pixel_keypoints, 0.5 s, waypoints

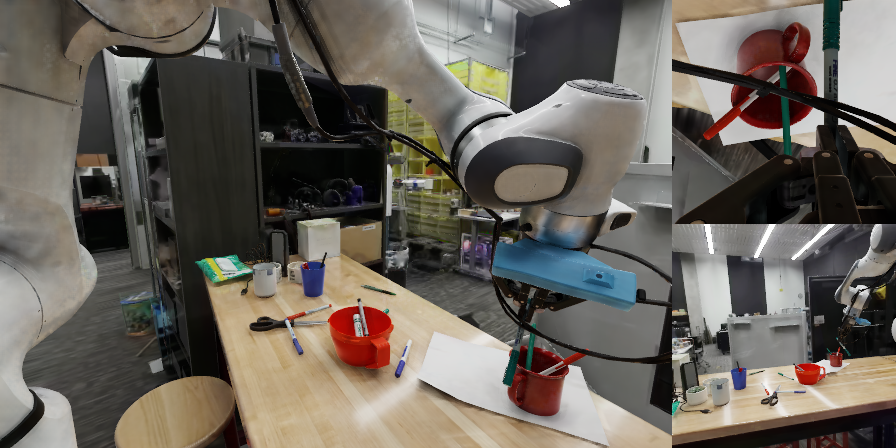R 303 141 520, 9 83 55, -85 -23 48, 8. Camera 432, -1 -98 -20

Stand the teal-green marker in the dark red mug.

R722518541710586577696583565
